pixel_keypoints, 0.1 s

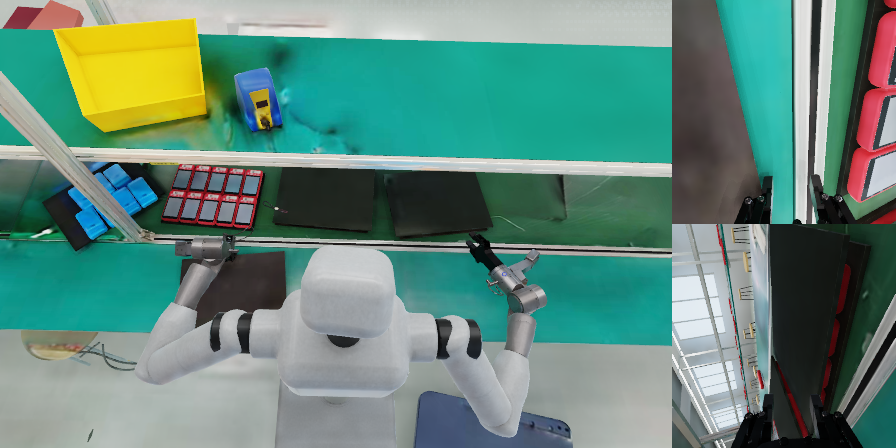R 441 51 1285, -37 -64 67, 2 72 69, 33. L -351 81 1362, 0 0 100, 2 -100 0, 34. Camera 1263, 1 -47 -88

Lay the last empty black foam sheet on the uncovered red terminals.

R658563500636513497633533503 L387547494400528494398556495
